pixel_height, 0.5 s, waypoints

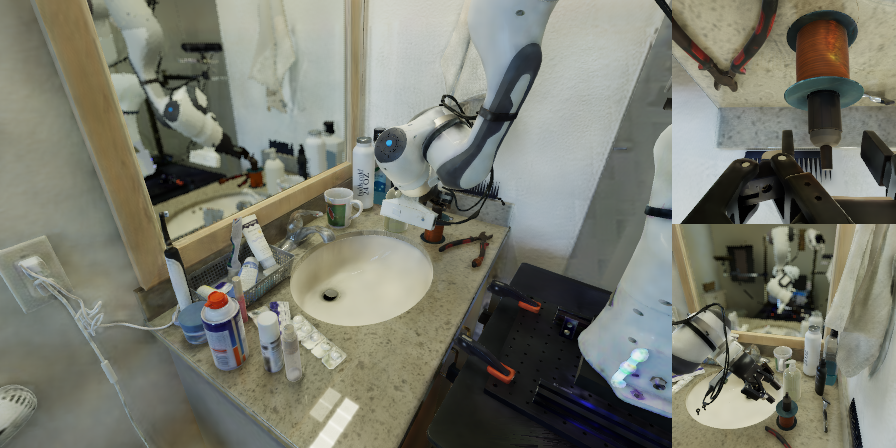R 265 395 820, 48 65 58, -77 1 63, 54. Camera 524, -1 48 88, 100 2 0

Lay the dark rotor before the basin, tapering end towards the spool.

R437211093501499500499
